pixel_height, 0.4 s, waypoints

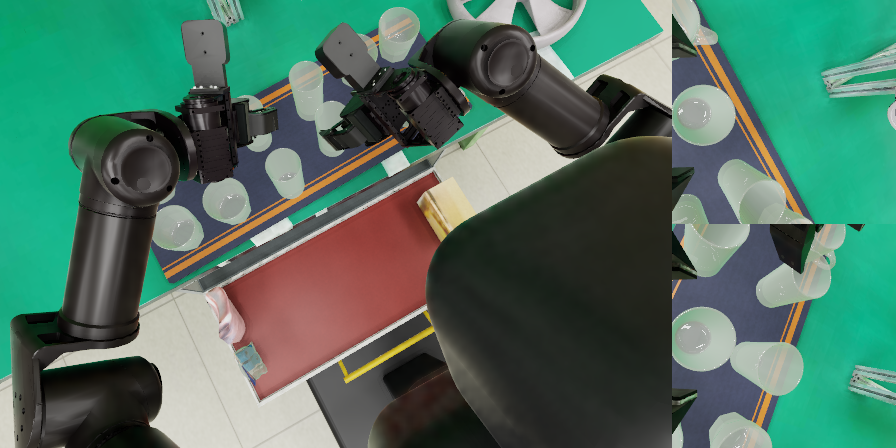R 8 665 312, -46 82 33, 59 0 81, 81. L -158 663 315, -3 81 58, 100 0 6, 86. Camera 828, 0 98 20, 100 0 0

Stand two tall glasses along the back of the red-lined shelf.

R332122113500500500501 L248116113500500500499
